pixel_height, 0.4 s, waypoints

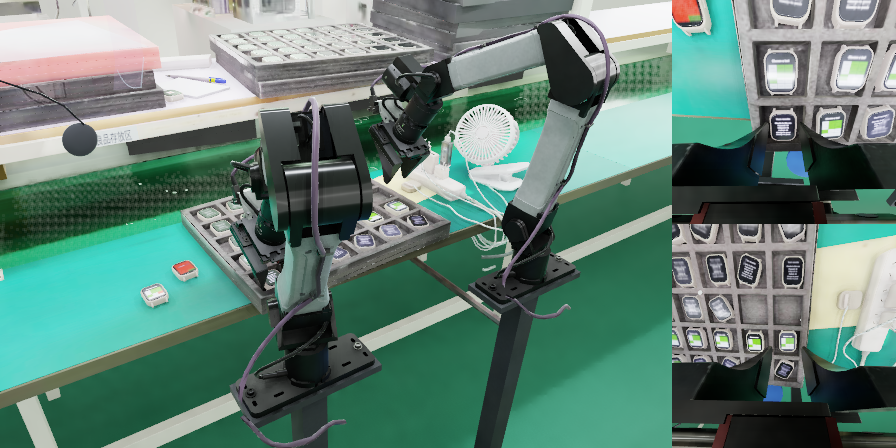R 128 476 1035, -34 84 42, 80 4 59, 46. L -112 547 757, -28 88 38, 81 0 58, 47. Camera 584, 0 50 86, 100 0 0

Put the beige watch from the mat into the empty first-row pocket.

R395173108499501499499 L270250084517501505499
